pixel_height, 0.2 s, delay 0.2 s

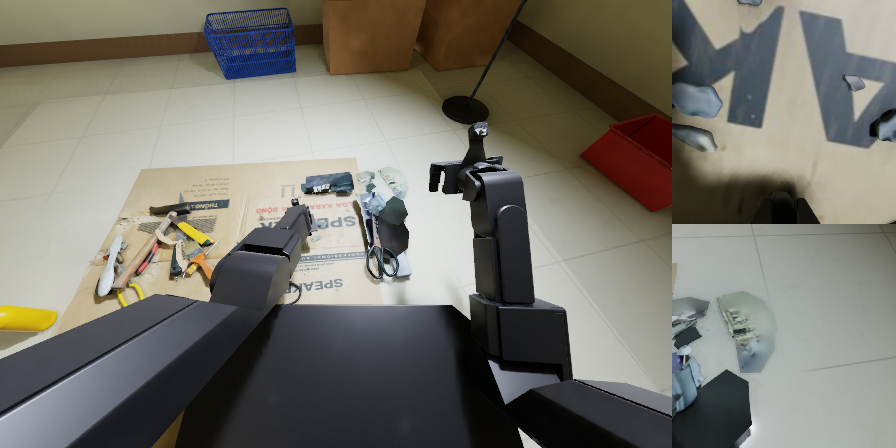R 292 388 382, 8 56 82, 99 -14 0, 99. L -121 723 373, -4 99 11, 96 0 29, 10. Base. Camera 743, 0 86 50, 100 0 0

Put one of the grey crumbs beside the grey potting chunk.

R453169355500500500500 L304232027501500499530 B500500500
